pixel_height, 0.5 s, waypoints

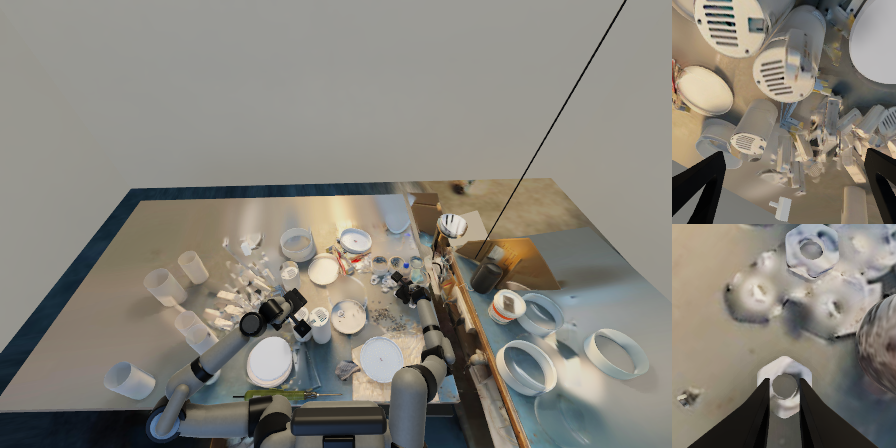R 280 1221 677, -35 86 36, 72 0 70, 17. L -187 917 447, -1 94 35, -72 23 -65, 89. Camera 1234, -2 72 69, 100 2 0

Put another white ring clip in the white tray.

R397294025500499500490
